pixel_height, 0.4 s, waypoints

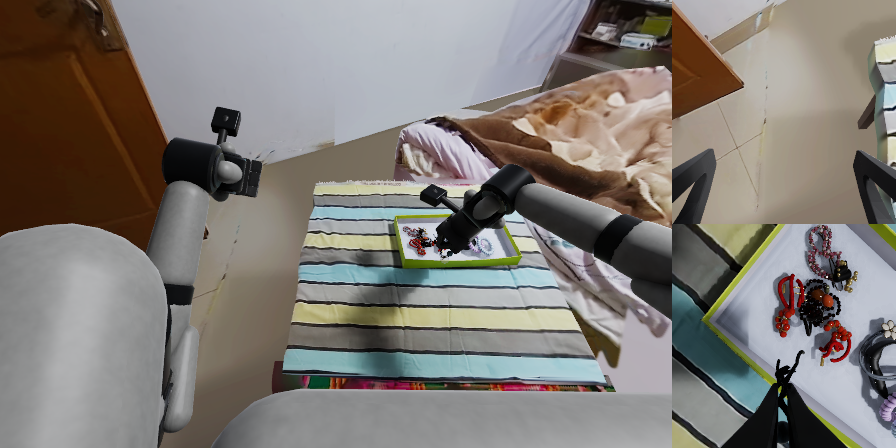R 247 577 490, -21 94 26, 74 -3 67, 5. L -212 416 531, -12 65 75, 98 21 -3, 89. Base. Camera 659, 1 72 69, 100 -1 0

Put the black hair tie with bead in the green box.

R462235079509517508495 L229175243500501499500 B500499501
